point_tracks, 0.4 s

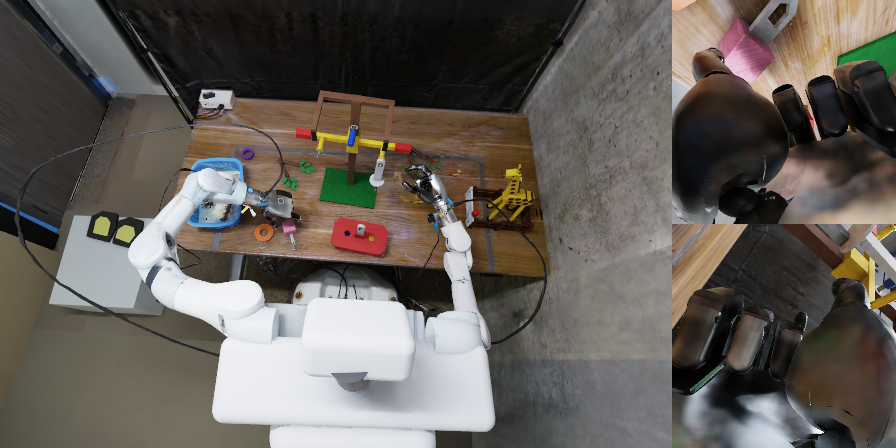R 244 -161 1188, -96 -29 1, -28 89 -35, 42, tips -30 -135 240, -28 -187 242, -7 -144 142, 13 -145 137, 32 -150 128. L -184 -10 1267, 1 37 93, 96 -27 10, 67, tips -41 131 234, -42 211 235, -12 152 144, 5 158 133, 24 163 123. Camera 1254, 0 -36 -93
0: (440.0, 187.6, 1.186)
1: (408.5, 170.0, 1.199)
2: (404.8, 185.1, 1.177)
3: (-0.030, -0.135, 0.240)
4: (-0.028, -0.187, 0.242)
5: (-0.007, -0.144, 0.142)
6: (0.013, -0.145, 0.137)
7: (0.032, -0.150, 0.128)
10: (280.9, 208.0, 1.156)
11: (297.5, 218.2, 1.271)
12: (274.5, 224.6, 1.263)
13: (-0.041, 0.131, 0.234)
14: (-0.042, 0.211, 0.235)
15: (-0.012, 0.152, 0.144)
16: (0.005, 0.158, 0.133)
17: (0.024, 0.163, 0.123)

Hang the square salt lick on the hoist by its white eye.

0: (440.1, 187.6, 1.186)
1: (408.6, 169.8, 1.199)
2: (404.7, 185.5, 1.176)
4: (-0.028, -0.186, 0.241)
10: (281.6, 209.3, 1.165)
11: (298.5, 219.2, 1.280)
12: (274.9, 225.6, 1.272)
14: (-0.042, 0.210, 0.235)
